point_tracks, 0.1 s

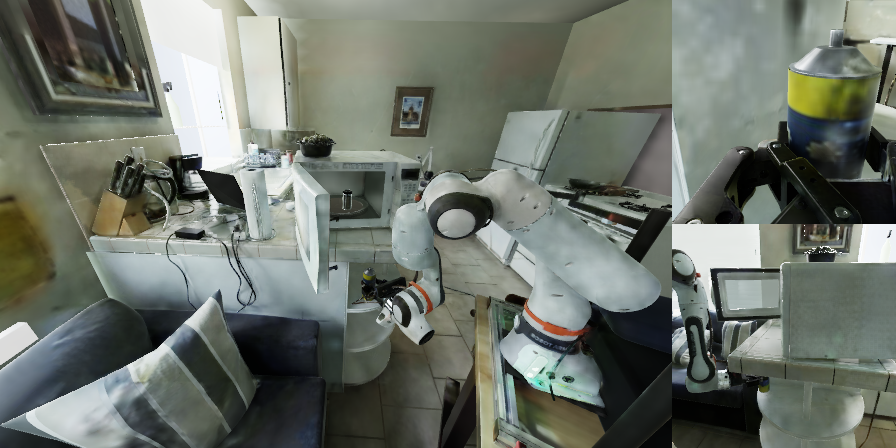R 147 258 1027, -43 -33 84, 90 -19 39, 58. Camera 775, 1 -91 -41
0: (384.9, 297.1, 0.927)
1: (361.2, 283.7, 1.012)
2: (375.8, 278.7, 1.042)

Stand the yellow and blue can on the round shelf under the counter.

0: (375.3, 290.7, 0.981)
1: (356.9, 277.5, 1.074)
2: (363.7, 275.3, 1.089)
